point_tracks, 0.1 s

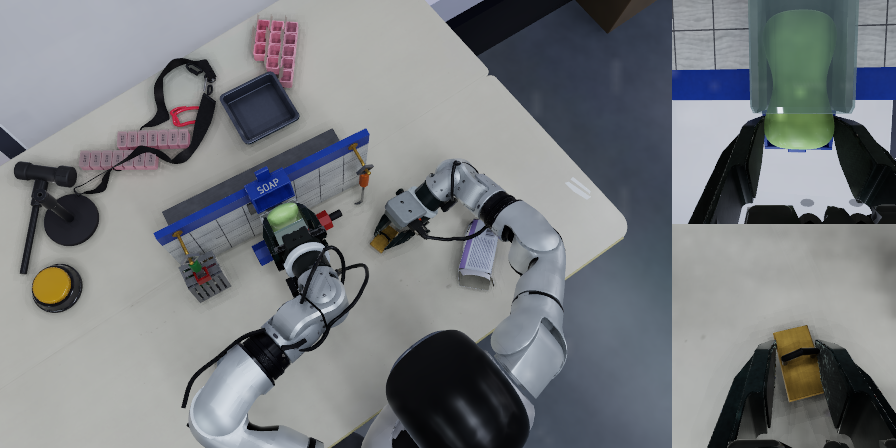R 85 25 1161, -64 63 44, -60 -77 23, 28. L -76 -11 961, -38 -63 67, -90 41 -12, 47. Camera 1139, 0 -29 -96
0: (432.1, 193.9, 1.108)
1: (392.8, 248.6, 1.156)
2: (376.2, 227.8, 1.167)
10: (313.4, 272.5, 0.880)
11: (262.8, 225.7, 0.957)
12: (304.8, 206.8, 0.965)

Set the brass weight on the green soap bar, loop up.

0: (432.3, 193.9, 1.108)
1: (390.4, 245.5, 1.158)
2: (378.7, 230.9, 1.165)
10: (313.9, 273.4, 0.882)
11: (277.4, 220.6, 0.962)
12: (292.1, 214.1, 0.965)
